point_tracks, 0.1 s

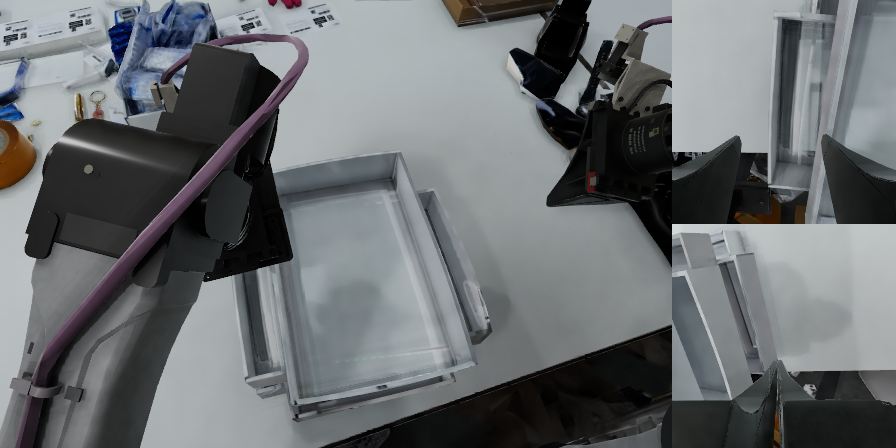R 265 -36 517, -36 7 93, 93 15 34, 0. L -109 36 457, -18 6 98, 96 -23 18, 61. Camera 703, 0 -48 -88
0: (663.0, 177.7, 0.405)
1: (550.4, 192.9, 0.513)
2: (562.9, 195.8, 0.520)
10: (224.6, 260.2, 0.339)
11: (270.9, 248.5, 0.464)
12: (194.8, 266.8, 0.449)

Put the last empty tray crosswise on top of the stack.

0: (663.0, 177.7, 0.405)
1: (550.4, 193.0, 0.513)
2: (562.9, 195.9, 0.520)
10: (179.1, 250.9, 0.327)
11: (234.5, 231.1, 0.452)
12: (158.3, 259.4, 0.437)
